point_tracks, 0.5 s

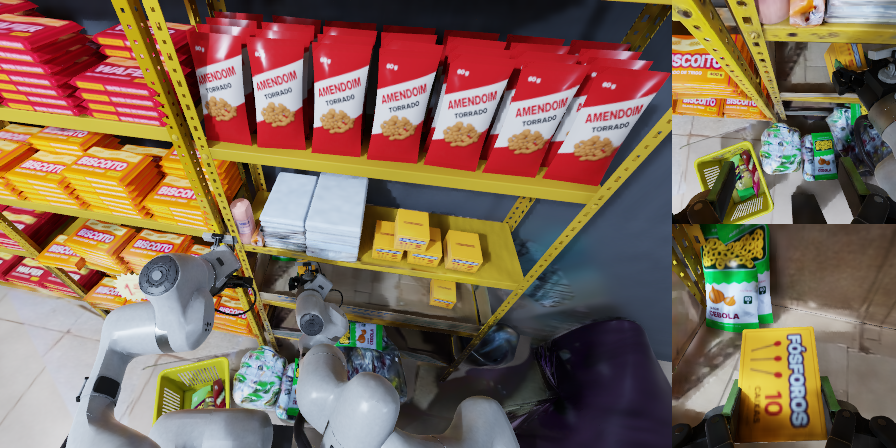R -114 198 1179, -13 -26 96, 99 -9 11, 67. L -295 160 838, 1 21 98, 100 8 -3, 90. Camera 1146, 3 -66 -75
0: (308.5, 288.4, 1.064)
1: (296.1, 275.4, 1.174)
2: (318.2, 272.9, 1.183)
10: (213.3, 279.8, 0.721)
11: (250.3, 283.0, 0.837)
12: (211.6, 279.4, 0.840)

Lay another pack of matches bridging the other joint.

0: (309.4, 290.0, 1.049)
1: (301.5, 275.0, 1.159)
2: (313.6, 273.2, 1.164)
10: (213.2, 279.9, 0.721)
11: (250.2, 283.0, 0.837)
12: (211.5, 279.5, 0.840)
